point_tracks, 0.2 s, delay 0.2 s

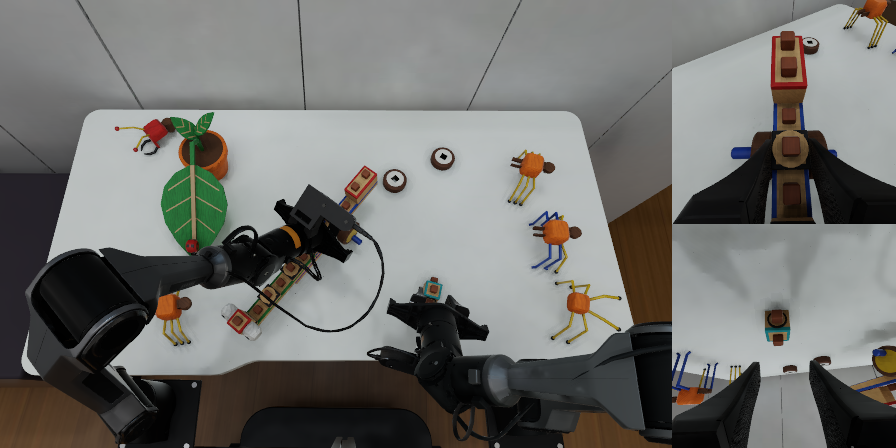R 176 136 770, 15 -32 94, -96 -27 6, 45. L -5 -11 818, 51 -29 81, 77 58 -28, 31. Camera 854, 1 -38 -93
0: (439.3, 337.8, 0.658)
1: (452.2, 305.0, 0.768)
2: (416.5, 294.8, 0.773)
10: (296.1, 238.3, 0.721)
11: (343.5, 226.1, 0.810)
12: (323.2, 210.9, 0.825)

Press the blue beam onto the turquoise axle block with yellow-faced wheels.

0: (439.2, 339.4, 0.670)
1: (455.7, 305.3, 0.776)
2: (419.9, 295.2, 0.783)
10: (298.7, 244.1, 0.734)
11: (341.1, 226.2, 0.824)
12: (333.6, 219.5, 0.830)
